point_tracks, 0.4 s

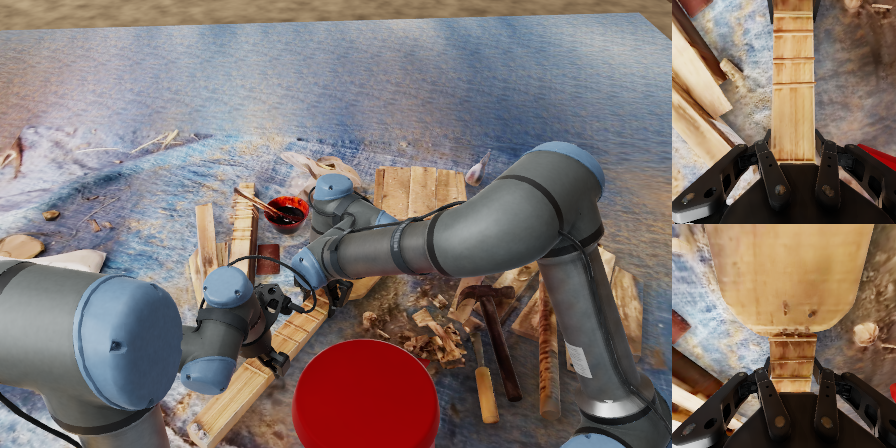R -38 187 1340, -11 85 52, 85 35 -39, 61. L -143 285 1206, 11 60 79, 85 35 -39, 62. Camera 1049, 0 -75 -66
0: (324.2, 263.8, 1.278)
1: (303.9, 300.1, 1.356)
2: (334.1, 314.8, 1.324)
10: (251.8, 339.0, 1.111)
11: (281.8, 374.7, 1.190)
12: (248.9, 356.6, 1.222)

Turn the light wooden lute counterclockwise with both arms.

0: (324.2, 265.0, 1.279)
1: (311.2, 304.8, 1.349)
2: (326.5, 312.2, 1.333)
10: (252.4, 340.6, 1.113)
11: (274.0, 371.9, 1.200)
12: (257.4, 362.7, 1.216)
